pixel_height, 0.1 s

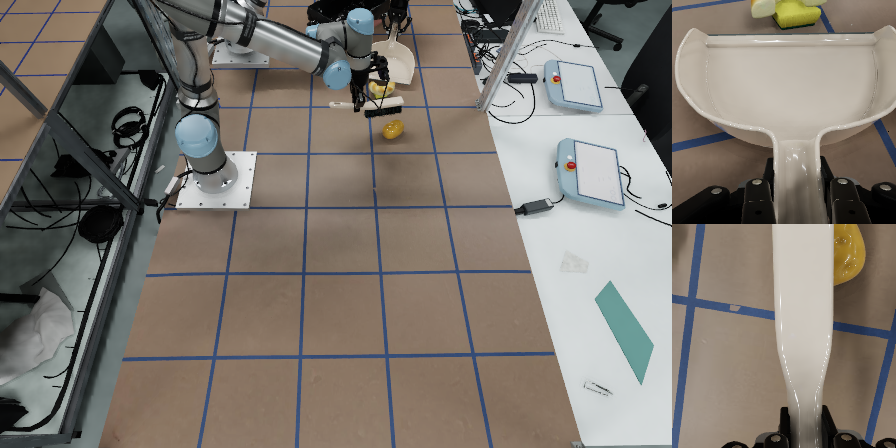R 68 879 955, 0 100 0, 19 0 -98, 22. L 241 925 1414, -14 78 -61, -97 -1 22, 30. Camera 1007, 0 88 48, 100 1 0

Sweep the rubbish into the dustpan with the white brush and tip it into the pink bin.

R353085127500535500478 L393038087501496499470
